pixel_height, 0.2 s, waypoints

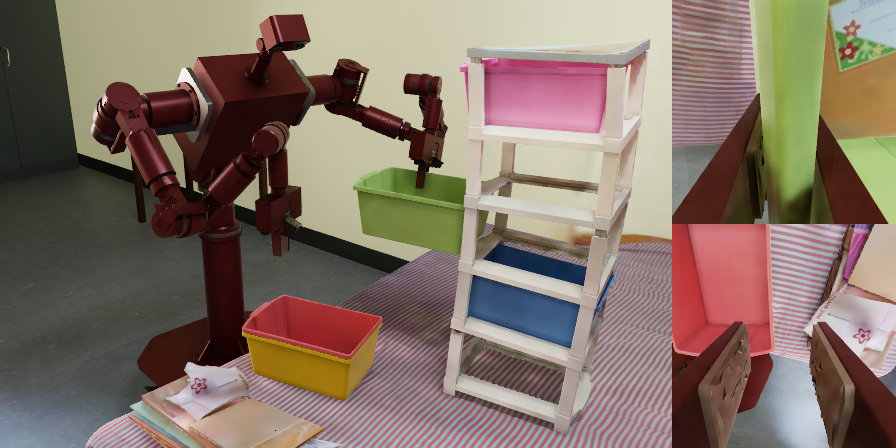R -135 576 1402, 0 100 0, -44 0 -90, 26. L 247 506 1725, -15 95 -26, -51 -30 -80, 8. Camera 1000, 0 34 94, 100 0 0

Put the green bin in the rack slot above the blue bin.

R281248424500500500499 L423184494500500500492
